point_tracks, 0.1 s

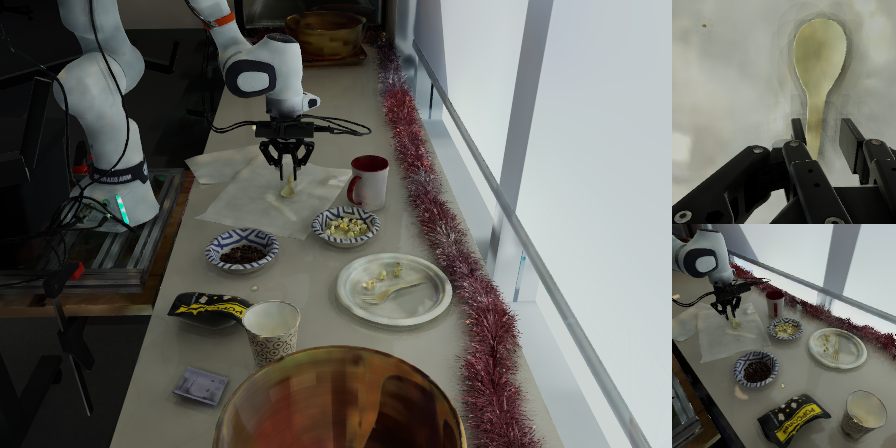R -120 -123 1529, 0 84 54, -100 -1 1, 30. Camera 738, 0 -85 -53
0: (286.3, 130.9, 1.465)
1: (298.4, 175.1, 1.529)
2: (278.6, 175.0, 1.530)

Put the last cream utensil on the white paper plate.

0: (287.8, 136.0, 1.473)
1: (299.4, 179.9, 1.536)
2: (279.7, 179.7, 1.537)
